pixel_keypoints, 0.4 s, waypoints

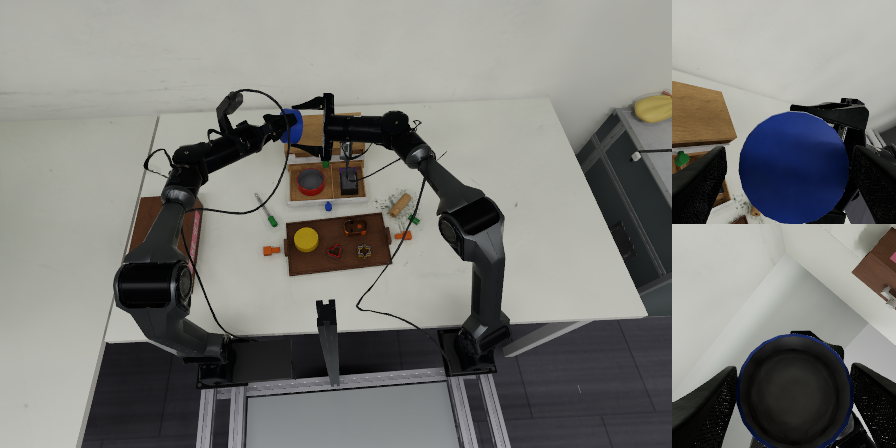R -86 -220 845, -96 -10 26, -5 98 22, 76. L -122 -218 828, 73 -48 49, 53 -5 -85, 88. Camera 954, -1 -49 -87

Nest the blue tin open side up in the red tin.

R511358506462332517465388523 L382408479441368498417391496
